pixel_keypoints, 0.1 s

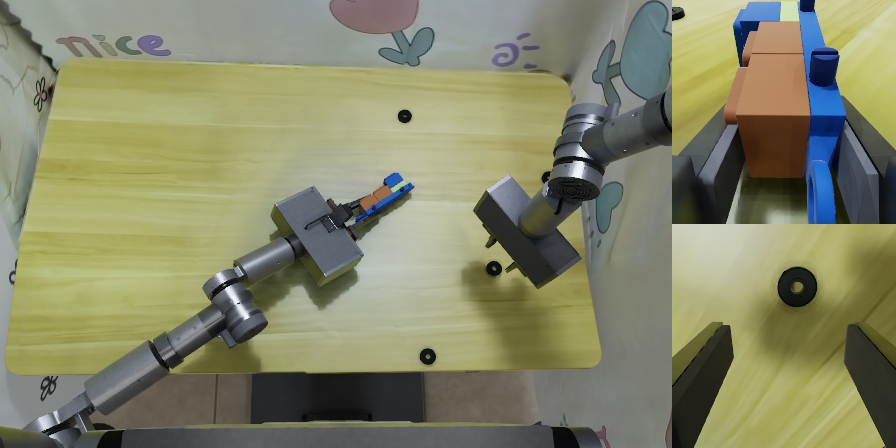R 269 50 942, -1 33 95, 57 78 -26, 43. L 56 -27 1034, 78 -40 49, 57 78 -26, 27. Camera 995, 0 -32 -95

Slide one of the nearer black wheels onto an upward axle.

R690513499654522500681572498 L478519500537489502526467498
